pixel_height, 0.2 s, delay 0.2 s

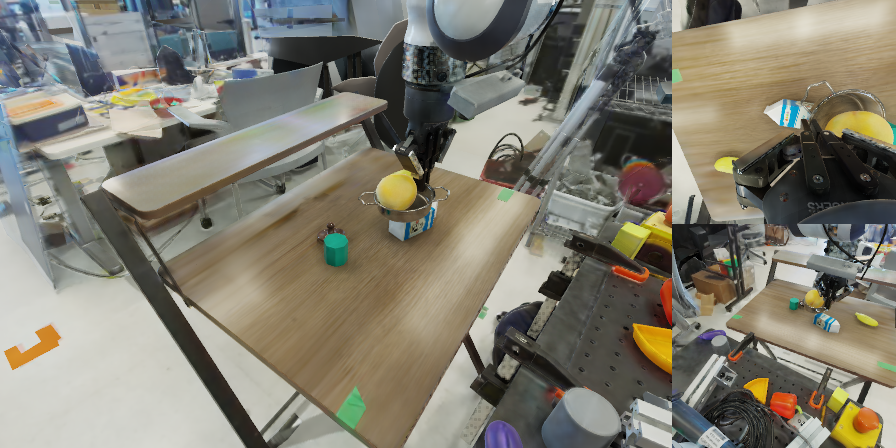R 146 298 536, 3 100 -2, -71 1 -70, 7. Camera 401, 0 58 81, 100 -1 0

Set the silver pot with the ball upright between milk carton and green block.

R423200109502499504493
